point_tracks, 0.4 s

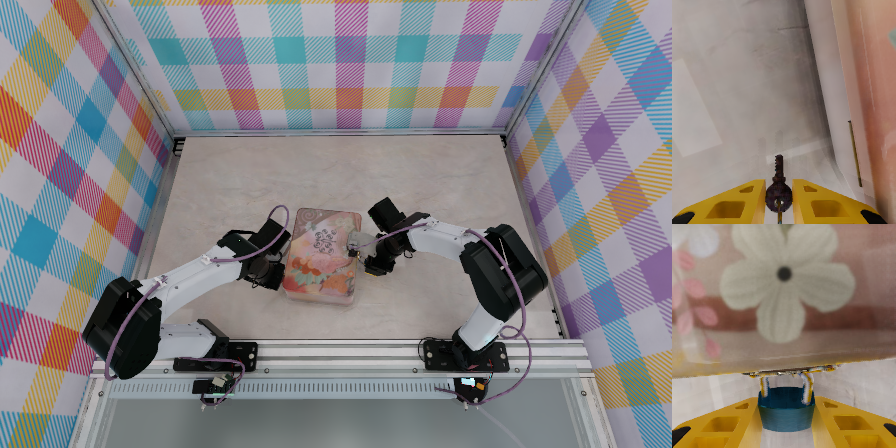R 94 108 1001, -36 43 83, 21 -83 52, 24. L -170 139 956, 6 32 95, 93 32 -17, 13. Camera 959, -1 -50 -87
0: (391.8, 246.8, 0.902)
1: (369.2, 270.6, 0.990)
2: (371.7, 256.2, 1.013)
10: (259.1, 268.0, 0.843)
11: (276.8, 279.4, 0.953)
12: (265.3, 275.1, 0.959)

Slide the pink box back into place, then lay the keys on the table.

0: (389.3, 246.9, 0.901)
1: (364.3, 269.6, 0.986)
2: (365.8, 258.9, 1.004)
10: (257.0, 270.4, 0.836)
11: (272.7, 282.8, 0.946)
12: (265.8, 280.2, 0.950)
